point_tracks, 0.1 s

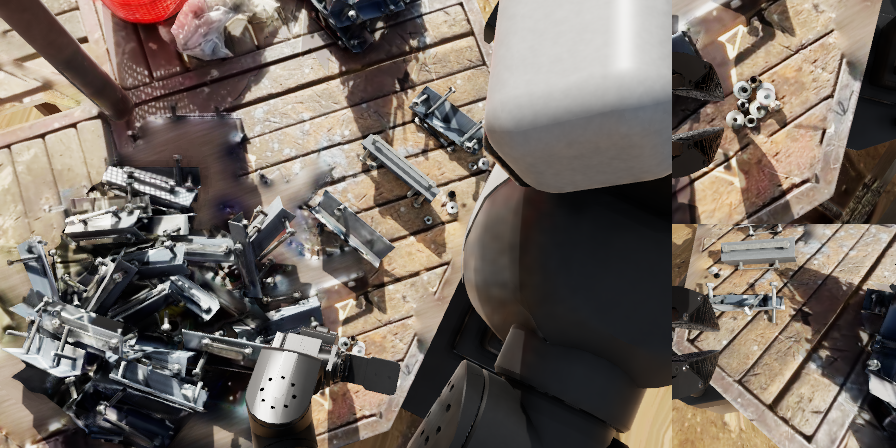R 267 -324 1116, -26 57 78, 54 -59 60, 18. L -14 226 1112, 13 20 97, -23 96 -16, 27. Camera 1165, 0 -17 -99
0: (526.4, -26.5, 1.022)
1: (487.9, 39.1, 1.105)
2: (496.7, 30.0, 1.128)
10: (316.7, 357.1, 0.995)
11: (324.6, 370.6, 1.108)
12: (330.9, 343.4, 1.116)

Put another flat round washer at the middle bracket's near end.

0: (526.4, -26.3, 1.022)
1: (487.9, 39.2, 1.105)
2: (496.7, 30.0, 1.128)
10: (319.9, 362.2, 0.995)
11: (330.4, 374.1, 1.108)
12: (332.4, 346.7, 1.116)
